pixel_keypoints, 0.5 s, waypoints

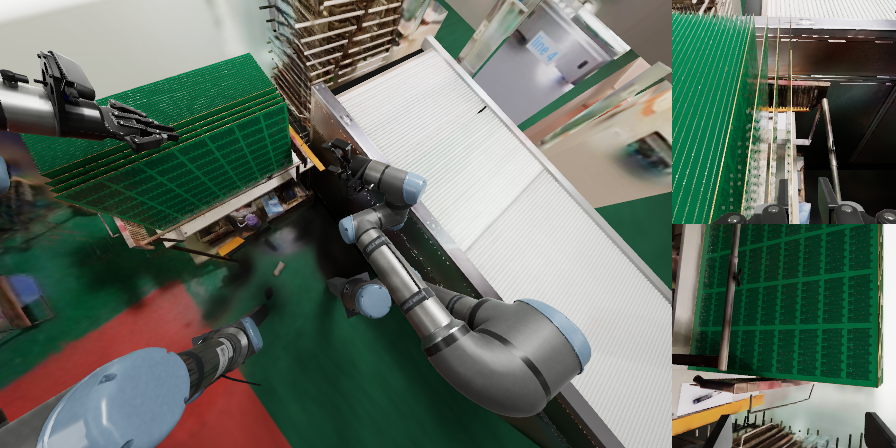R -33 -223 625, -78 -44 44, -17 -53 -83, 88. L -417 -228 473, 48 -20 85, 60 79 -15, 24. Camera 674, 16 -24 -96

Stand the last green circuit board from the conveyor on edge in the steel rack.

R520417500493417494487381507 L233334409329381417309333440
